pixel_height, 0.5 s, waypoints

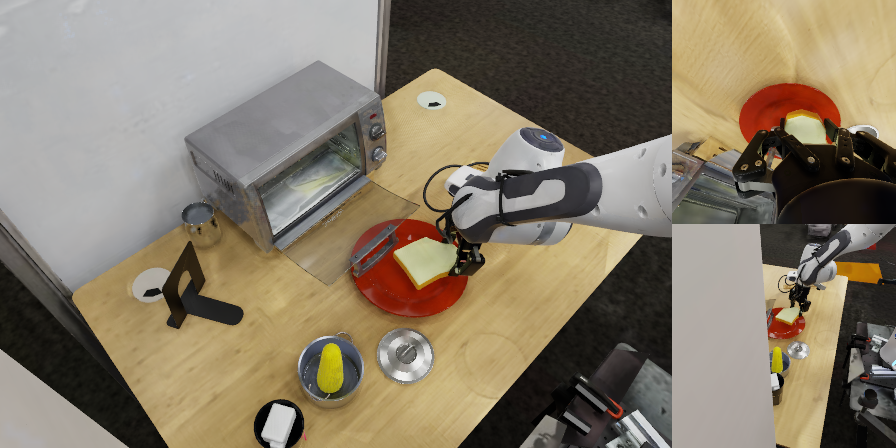R 236 827 563, -22 98 2, 6 3 -100, 70. Camera 902, 0 78 62, 100 0 0

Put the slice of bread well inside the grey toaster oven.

R462249143496501505460
